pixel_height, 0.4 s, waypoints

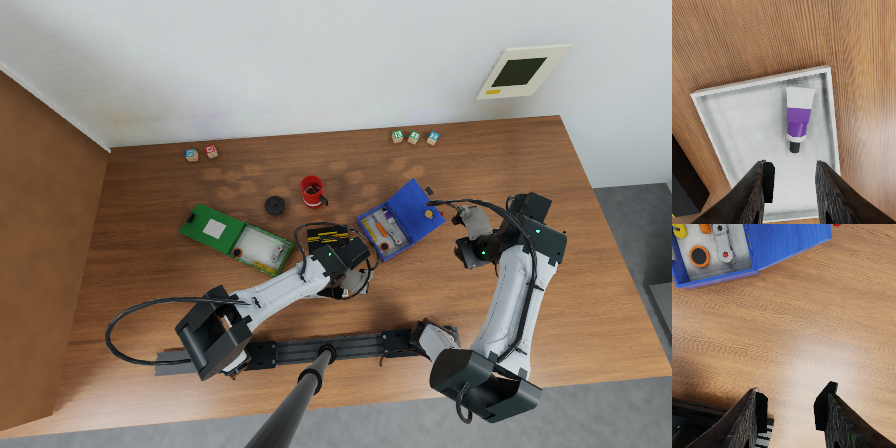R 314 681 180, -6 98 21, 96 0 29, 39. L -12 820 123, 4 100 2, -16 2 -99, 31. Camera 896, -1 94 34, 100 1 0

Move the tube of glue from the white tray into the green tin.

R464250215500500500499 L333284053498501504499
